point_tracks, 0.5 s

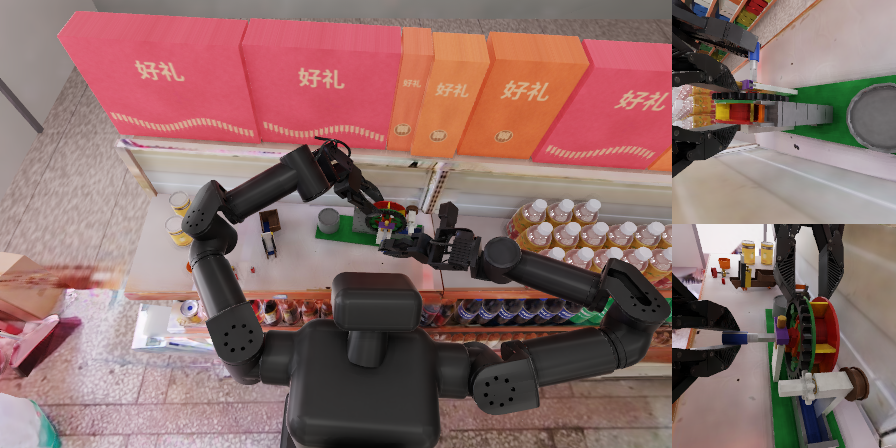R 141 70 1115, -64 5 76, 69 47 55, 18. L 123 -51 1131, 67 48 57, 15 -84 53, 42. Camera 1088, 1 -53 -85
0: (419.0, 248.3, 1.023)
1: (381.1, 245.6, 1.104)
2: (389.3, 251.3, 1.125)
10: (351.5, 184.5, 1.062)
11: (379.1, 198.0, 1.147)
12: (377.2, 215.2, 1.114)

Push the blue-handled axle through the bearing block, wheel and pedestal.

0: (419.1, 245.7, 1.028)
1: (382.9, 244.3, 1.113)
2: (388.1, 247.9, 1.126)
10: (351.4, 184.5, 1.062)
11: (378.9, 199.4, 1.144)
12: (377.3, 213.6, 1.117)
